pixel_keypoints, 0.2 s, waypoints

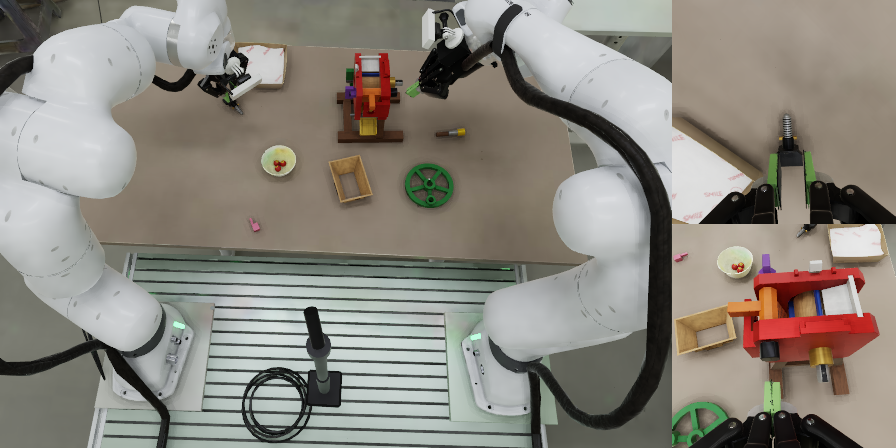R 170 -292 1094, -65 33 68, 1 -89 45, 0. L -262 -322 1227, 0 38 92, -72 64 -27, 25. Camera 1076, 1 -38 -92

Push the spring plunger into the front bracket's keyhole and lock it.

R621257500577308500576297500 L387259498391314499403302498
